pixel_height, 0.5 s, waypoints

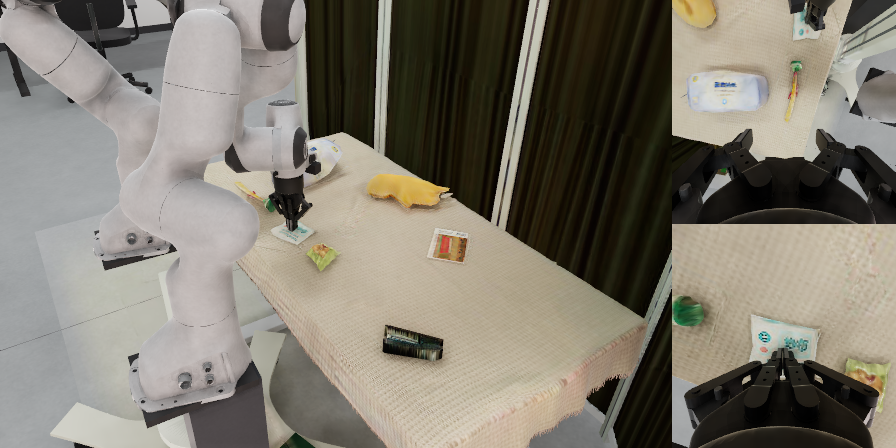R -117 748 1192, 2 100 1, 84 -1 -55, 2. L -246 493 1427, 0 100 0, -71 0 -71, 85. Camera 777, 0 53 85, 100 0 0

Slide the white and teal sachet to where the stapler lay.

R284236014498500502499 L246099284500500500499
